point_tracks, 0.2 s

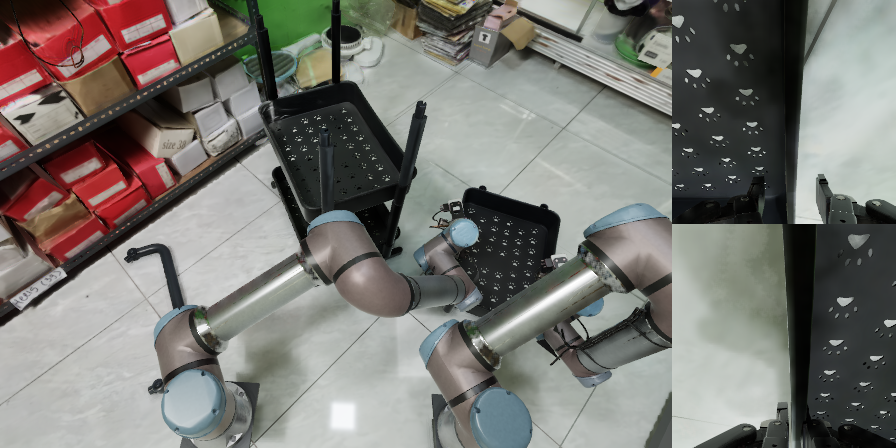R 717 180 1240, 27 -6 96, -91 -34 23, 11. L 432 10 1323, 25 -6 97, -92 -33 22, 44. Camera 1209, 0 -55 -83
0: (562.7, 285.9, 1.125)
1: (556.1, 279.6, 1.237)
2: (546.4, 276.2, 1.244)
10: (459.7, 229.1, 1.207)
11: (448.6, 223.7, 1.330)
12: (466.4, 229.8, 1.316)

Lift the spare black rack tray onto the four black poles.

0: (562.7, 285.9, 1.125)
1: (554.4, 279.0, 1.238)
2: (548.1, 276.8, 1.242)
10: (458.6, 229.0, 1.232)
11: (447.6, 223.7, 1.355)
12: (465.2, 229.5, 1.341)
